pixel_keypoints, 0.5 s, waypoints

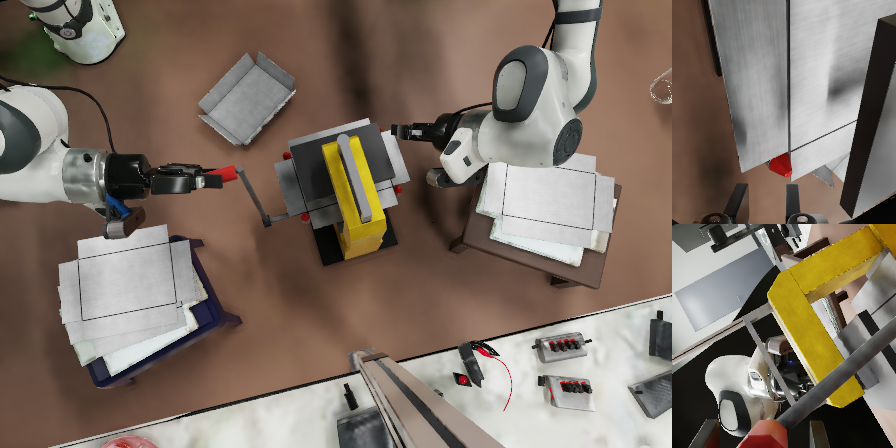R -199 -77 743, 99 0 15, -15 -29 95, 51. L 136 -195 918, -59 -22 78, -81 13 -57, 24. Camera 1078, 0 -21 -98

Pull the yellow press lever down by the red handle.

R307428498379438495385425502 L610364499558359501571359497
